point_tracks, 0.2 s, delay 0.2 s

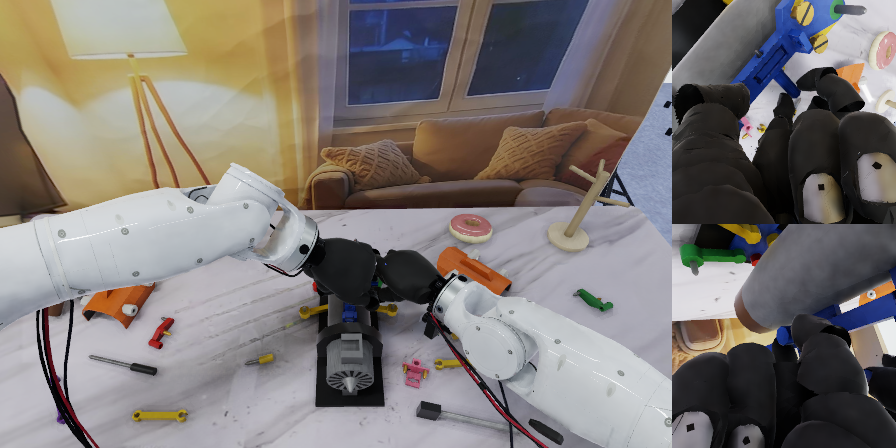R 61 104 691, -66 44 61, 1 82 -58, 9, tips -49 -119 188, -38 -135 193, -50 -116 104, -25 -109 113, -14 -106 108. L 23 104 639, 5 53 85, 100 -3 -3, 27, tips -20 119 208, -8 144 207, -23 116 122, -2 109 119, 11 106 111. Camera 703, -2 -71 -70
0: (424.8, 256.2, 0.617)
1: (370.2, 275.5, 0.699)
2: (371.2, 290.3, 0.682)
3: (-0.049, -0.119, 0.188)
4: (-0.038, -0.135, 0.193)
5: (-0.050, -0.116, 0.104)
6: (-0.025, -0.109, 0.113)
7: (-0.014, -0.106, 0.108)
10: (348.6, 253.9, 0.538)
11: (364.3, 287.5, 0.639)
12: (335.6, 288.2, 0.640)
13: (-0.020, 0.119, 0.208)
14: (-0.008, 0.144, 0.207)
15: (-0.023, 0.116, 0.122)
16: (-0.002, 0.109, 0.119)
17: (0.011, 0.106, 0.111)

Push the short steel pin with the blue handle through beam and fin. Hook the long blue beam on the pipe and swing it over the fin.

0: (425.1, 255.8, 0.617)
1: (370.5, 272.4, 0.703)
2: (372.2, 294.5, 0.678)
3: (-0.052, -0.116, 0.189)
4: (-0.042, -0.142, 0.198)
10: (336.7, 252.5, 0.540)
11: (356.1, 285.1, 0.641)
12: (325.9, 288.5, 0.641)
13: (-0.020, 0.120, 0.208)
14: (-0.008, 0.143, 0.207)
